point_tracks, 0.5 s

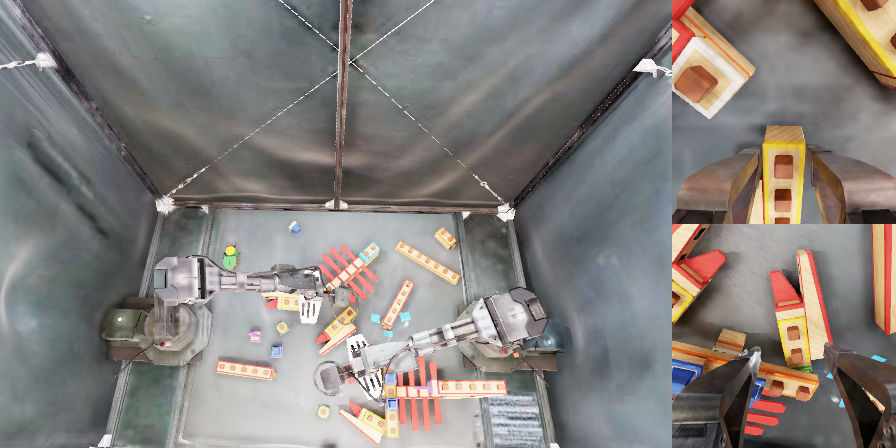R 74 390 1066, -1 43 90, -32 -86 41, 47. L -84 247 1219, -4 44 90, -3 90 -44, 31. Camera 1235, 2 -43 -90
0: (366.9, 364.0, 0.958)
1: (367.8, 381.8, 1.052)
2: (359.1, 356.7, 1.080)
10: (307.4, 293.6, 1.111)
11: (308.0, 312.7, 1.208)
12: (309.0, 296.3, 1.230)

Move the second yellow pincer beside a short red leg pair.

0: (366.9, 364.0, 0.958)
1: (367.9, 381.9, 1.052)
2: (359.1, 356.7, 1.080)
10: (308.2, 279.2, 1.082)
11: (310.0, 294.7, 1.186)
12: (309.0, 288.3, 1.194)
